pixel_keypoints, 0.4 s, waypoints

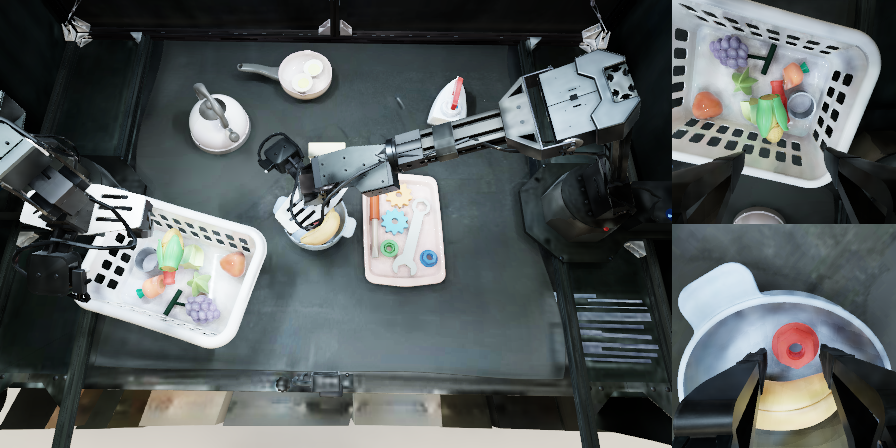R -44 -19 815, -14 21 97, 73 -64 24, 33. L -313 11 632, 0 35 94, -100 -4 1, 62. Camera 784, 0 -35 -94

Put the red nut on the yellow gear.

R483460508469497508486473506 L245461500260509500319512500
